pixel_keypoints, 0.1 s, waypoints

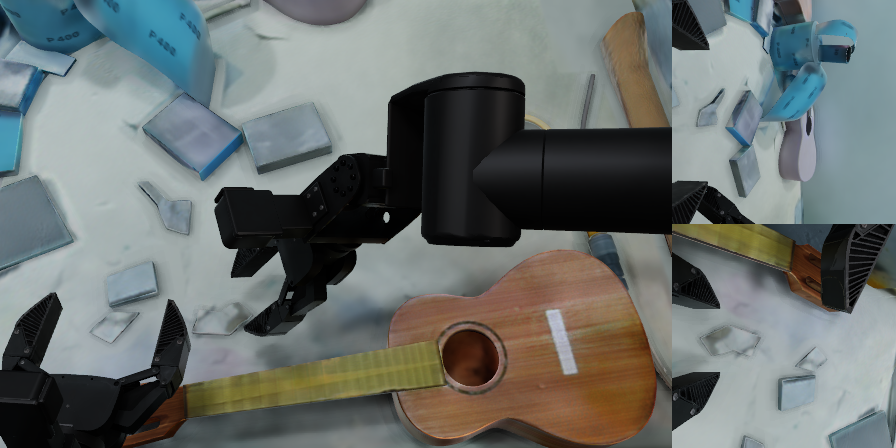R -96 77 767, -55 49 67, -28 -87 40, 59. L -209 62 676, 6 -75 66, 100 5 -3, 108. Camera 781, 0 -42 -91

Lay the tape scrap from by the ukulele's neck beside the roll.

R460538501414668498395565500
